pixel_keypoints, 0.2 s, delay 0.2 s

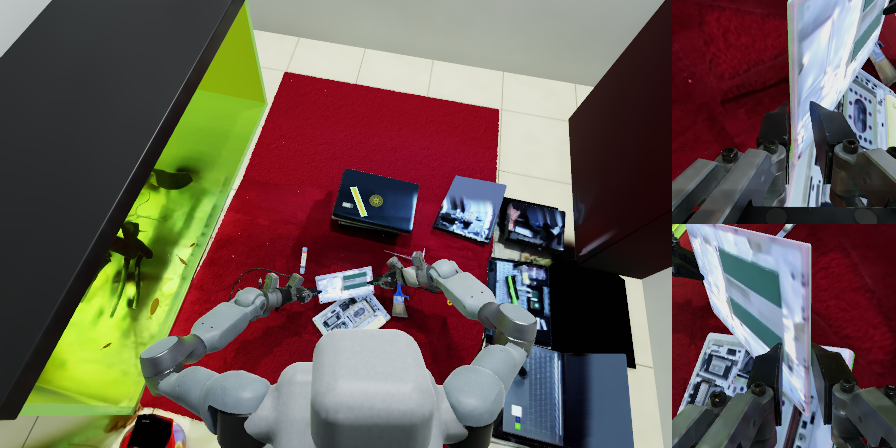R 132 221 1491, -82 18 55, 45 -41 80, 19. L -65 256 1476, 74 -1 67, 65 27 -71, 14. Camera 1538, 1 -44 -90

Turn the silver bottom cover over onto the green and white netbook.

R562591487532598490534592480 L457607492485605491482599485
